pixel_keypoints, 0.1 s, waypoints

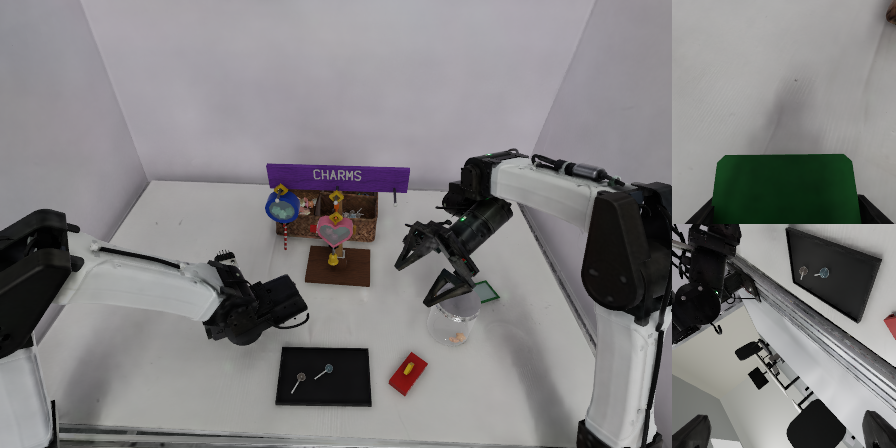R 135 95 639, -74 67 -5, 60 69 40, 89. L -197 160 745, -32 4 95, 92 -24 32, 74. Camera 691, 2 -74 -67

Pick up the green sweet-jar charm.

R632513499562551498597615500 L395618543397599530359637509
